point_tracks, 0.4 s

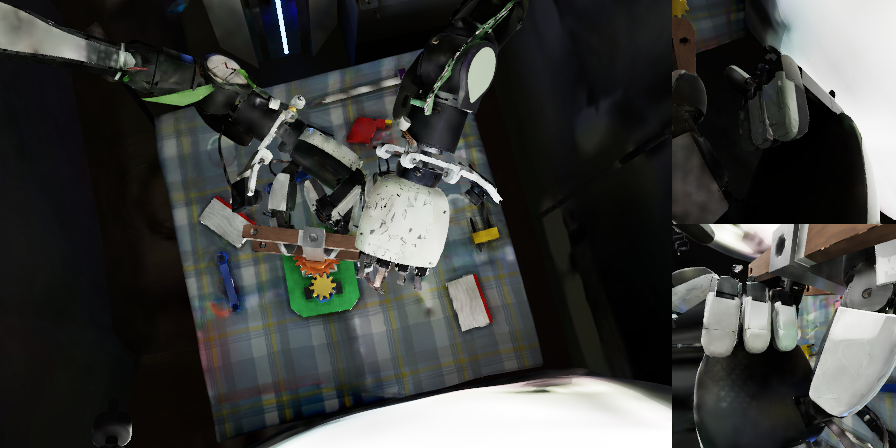R -32 30 960, -7 86 50, -99 -10 4, 35, tips 38 106 73, 40 46 78, 22 77 8, 37 76 -6, 51 75 -20. L 42 18 882, -64 17 75, -5 96 -26, 20, tips 45 -92 67, 42 -45 68, 27 -70 9, 41 -69 -5, 55 -66 -17. Camera 1104, 0 -20 -98
0: (316.8, 163.7, 0.900)
1: (332.8, 248.9, 0.959)
2: (291.0, 244.8, 0.961)
3: (0.038, 0.106, 0.073)
4: (0.040, 0.046, 0.078)
5: (0.022, 0.077, 0.008)
6: (0.037, 0.076, -0.006)
7: (0.051, 0.075, -0.020)
10: (446.3, 222.2, 0.793)
11: (370.2, 255.4, 0.877)
12: (371.5, 223.1, 0.888)
13: (0.045, -0.092, 0.067)
14: (0.042, -0.045, 0.068)
15: (0.027, -0.070, 0.009)
16: (0.041, -0.069, -0.005)
17: (0.055, -0.066, -0.017)

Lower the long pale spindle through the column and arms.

0: (319.4, 141.2, 0.900)
1: (338.4, 227.9, 0.959)
2: (291.0, 223.4, 0.961)
10: (463.6, 215.5, 0.821)
11: (394.0, 249.1, 0.913)
12: (395.2, 207.6, 0.923)
13: (0.045, -0.094, 0.067)
14: (0.042, -0.043, 0.069)
